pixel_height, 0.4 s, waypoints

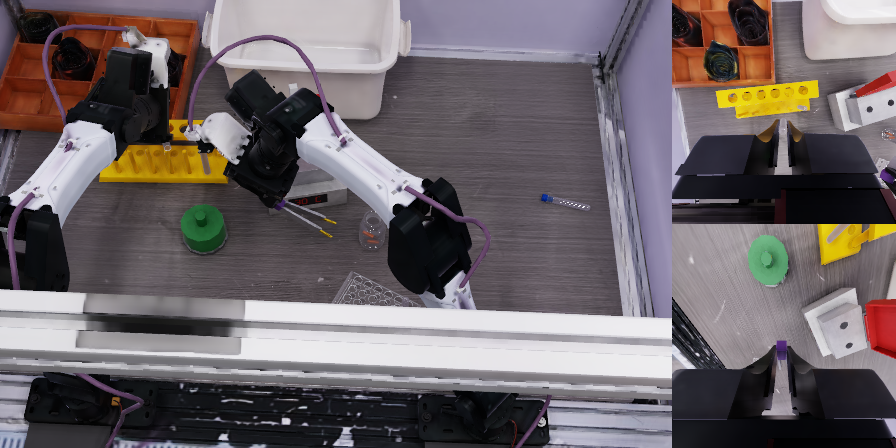R -102 1127 702, -38 92 13, 31 -1 95, 14. L -284 1110 827, 10 70 70, 99 -3 -11, 10. Camera 1284, 0 87 50, 100 0 0

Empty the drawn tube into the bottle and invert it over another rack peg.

R240246081511425464486 L157129162498497502490
